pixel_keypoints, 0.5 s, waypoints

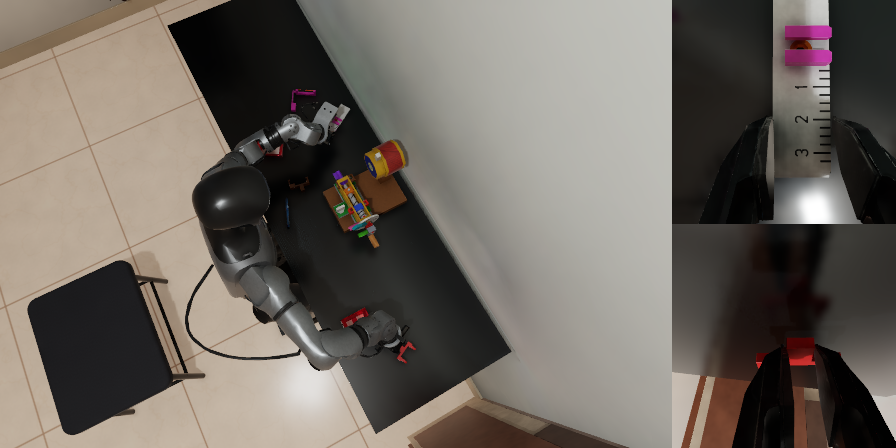R 173 336 1175, 37 53 77, 62 -75 22, 15. L -27 -291 1357, 29 -24 93, 86 50 -14, 35. Camera 1257, 0 -28 -96

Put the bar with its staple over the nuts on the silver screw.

R553659460563686465567677462 L478357472494358476488353472
